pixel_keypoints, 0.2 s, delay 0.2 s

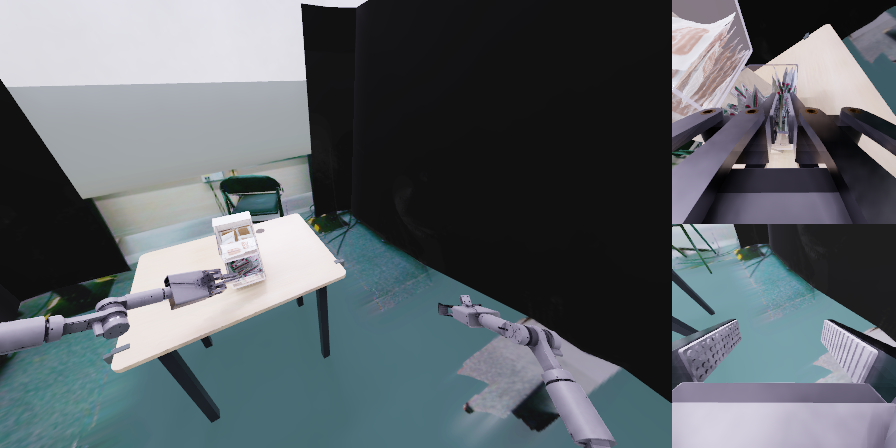R 439 311 869, 1 14 99, 100 -3 0, 81. L -371 194 828, 59 -4 81, 47 83 -31, 8. Base. Camera 705, -1 -84 -54

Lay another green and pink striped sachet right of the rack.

R632633500 L363592500400583502397577498
